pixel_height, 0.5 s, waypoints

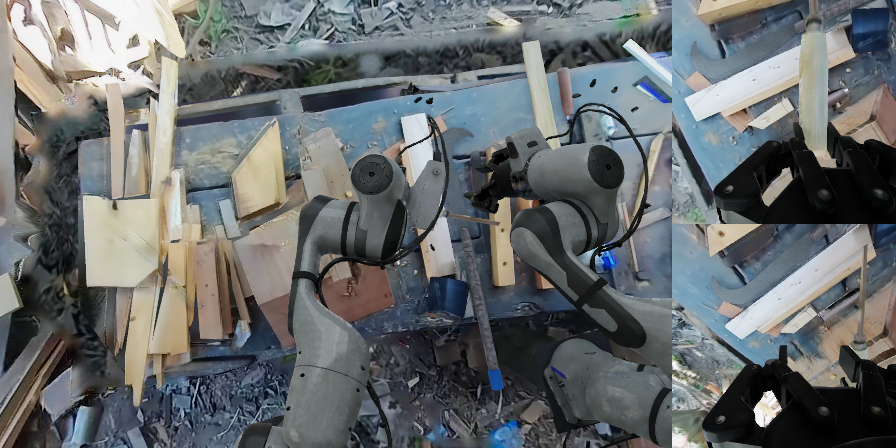R 296 1119 154, -34 94 6, -42 -9 -90, 62. L 134 1165 115, 23 97 -4, -23 1 -97, 29. Camera 1424, 0 100 6, 100 0 0

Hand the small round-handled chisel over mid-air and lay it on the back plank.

R441211295514478505506 L398203259500500500471
